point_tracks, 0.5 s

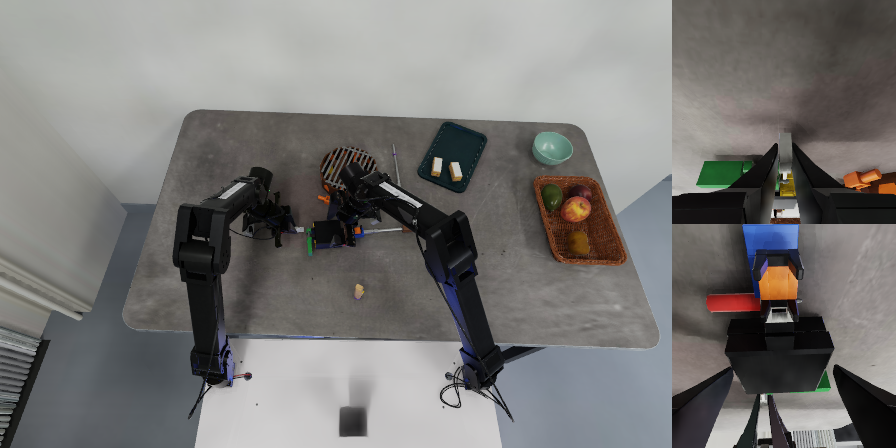R -15 19 1061, -50 48 72, 9 86 -51, 86. L -121 16 1088, 48 40 78, -7 -87 49, 9. Camera 979, 2 -49 -87
0: (353.5, 209.0, 0.975)
1: (329.2, 214.8, 1.088)
2: (332.5, 247.3, 1.034)
10: (268.5, 211.9, 0.995)
11: (294.1, 225.1, 1.095)
12: (294.3, 233.8, 1.081)

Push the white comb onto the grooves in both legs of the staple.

0: (354.2, 206.4, 0.968)
1: (329.9, 211.0, 1.083)
2: (333.0, 244.4, 1.031)
10: (268.7, 213.7, 0.990)
11: (294.3, 228.0, 1.089)
12: (294.6, 234.0, 1.079)
